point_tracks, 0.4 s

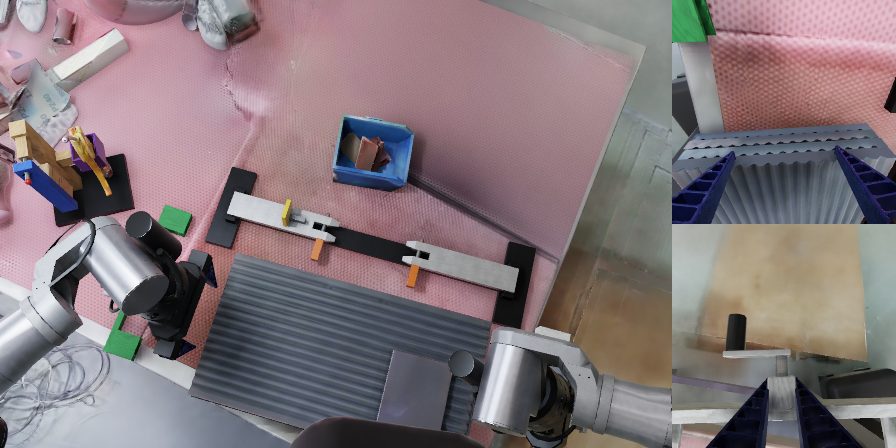R 357 309 998, 57 41 71, -27 91 -31, 25. L -220 148 1044, 13 35 93, 28 -91 30, 102. Camera 1105, 0 -32 -95
0: (538.4, 405.8, 0.912)
1: (566.8, 407.3, 1.005)
2: (562.2, 436.2, 0.991)
10: (174.4, 297.0, 0.933)
11: (213.9, 279.7, 1.063)
12: (188.3, 350.9, 1.026)

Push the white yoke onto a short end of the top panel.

0: (537.8, 405.4, 0.913)
1: (565.0, 414.6, 1.002)
2: (563.0, 427.5, 0.996)
10: (194.7, 302.4, 0.934)
11: (231.4, 284.4, 1.064)
12: (206.8, 356.5, 1.027)
